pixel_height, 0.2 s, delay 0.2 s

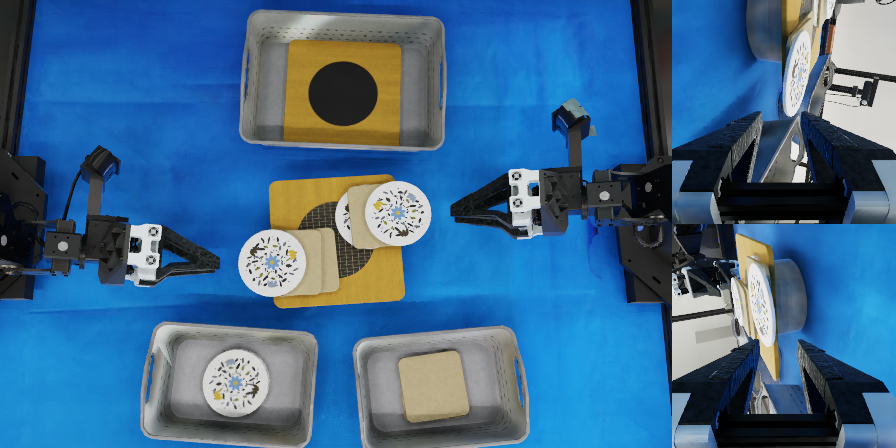R 162 709 170, -94 35 2, 35 94 -2, 28. L -147 708 107, 94 35 -2, 35 -94 0, 28. Camera 786, 1 98 21, 100 -1 0

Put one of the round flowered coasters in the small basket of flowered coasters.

R435210073500500500499 L207262078500500500499
